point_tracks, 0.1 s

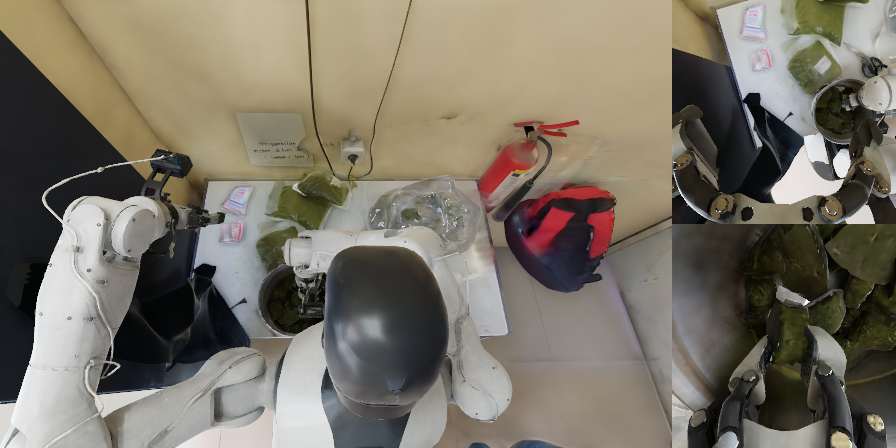R -83 224 1099, 1 62 79, -100 0 1, 28. L -312 -29 748, 11 -14 98, 97 21 -7, 120. Camera 1183, 2 -41 -91
0: (308.0, 274.1, 1.005)
1: (317.9, 292.5, 1.099)
2: (303.4, 292.5, 1.099)
10: (162.5, 217.1, 0.629)
11: (225.6, 217.6, 0.742)
12: (166.1, 204.2, 0.753)

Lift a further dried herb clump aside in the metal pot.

0: (308.2, 272.4, 1.000)
1: (316.2, 288.5, 1.100)
2: (303.4, 286.7, 1.103)
